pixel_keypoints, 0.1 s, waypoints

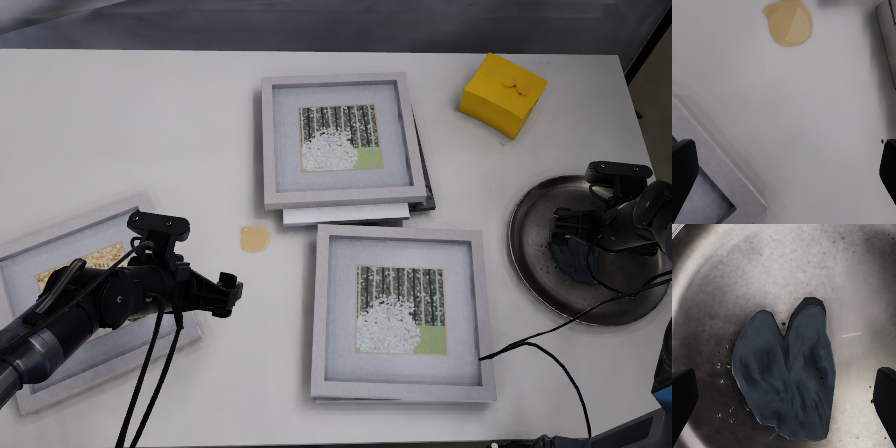R 389 19 887, 0 15 99, 99 12 -2, 98. L -185 80 783, 26 5 97, 95 15 -26, 100. Camera 860, 4 -42 -91

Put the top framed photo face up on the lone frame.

R791500497713511497792526497 L316596500405600500327577500
